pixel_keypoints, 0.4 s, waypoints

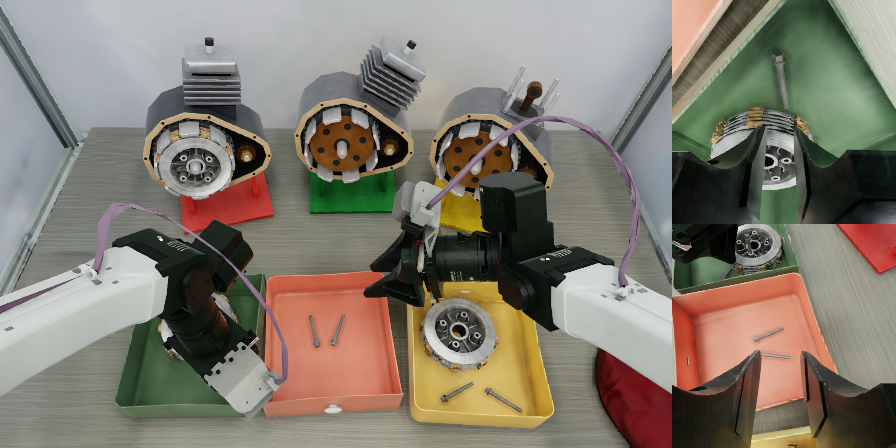R 54 69 636, -93 5 36, 19 -78 60, 31. L -175 185 681, 11 66 74, -67 60 -44, 22. Camera 709, 0 -60 -80

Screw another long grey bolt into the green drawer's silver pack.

R632576501538604498543552503 L353636508370721503395686506
